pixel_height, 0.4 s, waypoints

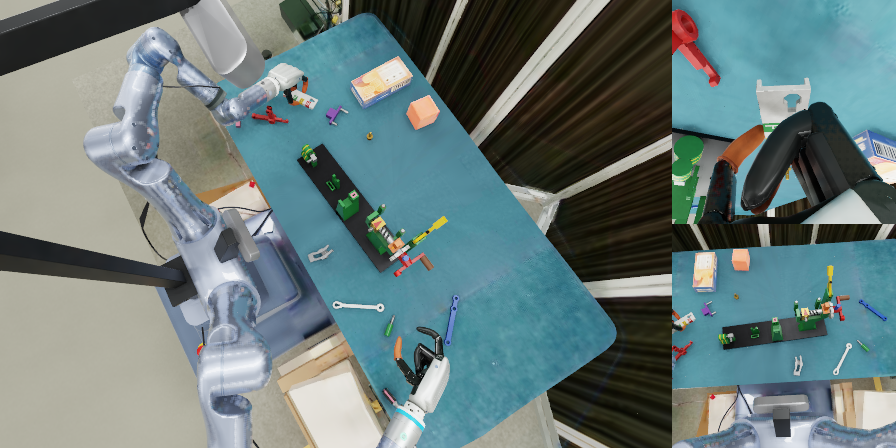R 157 750 -64, -41 0 91, 91 0 41, 39, tips -38 91 118, -59 124 141, -43 77 79, -57 76 66, -73 78 56. L -119 982 672, 47 86 -21, 46 -4 88, 34, tips 14 92 122, 35 127 142, 30 83 80, 44 81 69, 59 84 56. Camera 1051, 0 97 24, 100 0 0

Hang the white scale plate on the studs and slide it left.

R409336301500500500504t500501499i500500500 L322120135499516500466
